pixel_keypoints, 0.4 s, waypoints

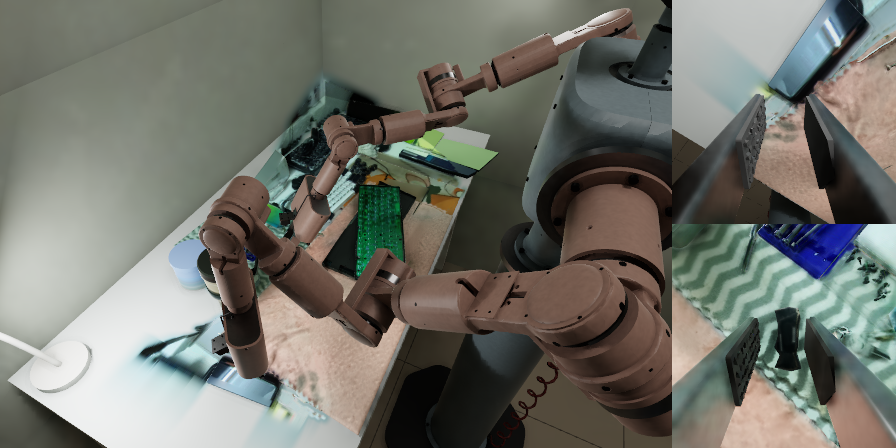R -128 56 1096, -46 70 55, -18 -68 71, 32. L -145 251 743, -1 73 69, -28 -66 70, 26. Camera 822, 0 -72 -69

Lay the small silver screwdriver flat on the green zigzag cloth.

R487420503465485482473466512 L411653500418693498422723503
